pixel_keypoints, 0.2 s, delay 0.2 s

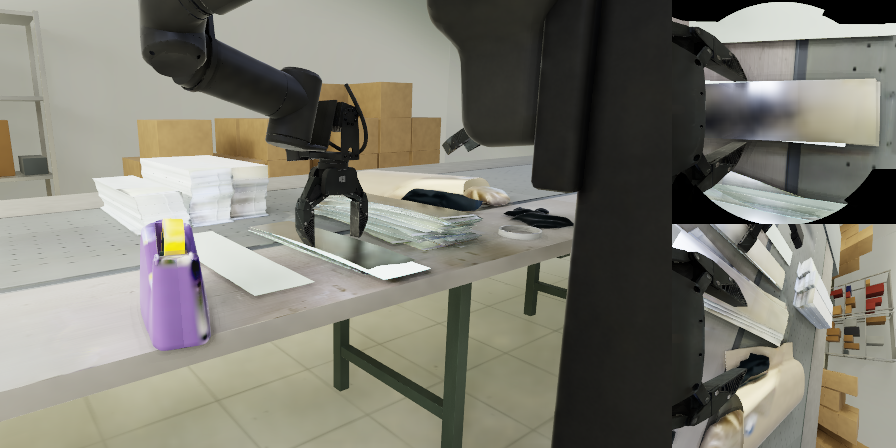R 264 -165 1149, -66 45 60, 60 -17 78, 108. L -5 48 944, 0 98 21, 77 -14 63, 108. Camera 254, 0 -98 -22

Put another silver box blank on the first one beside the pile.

L496444498518531493473546506
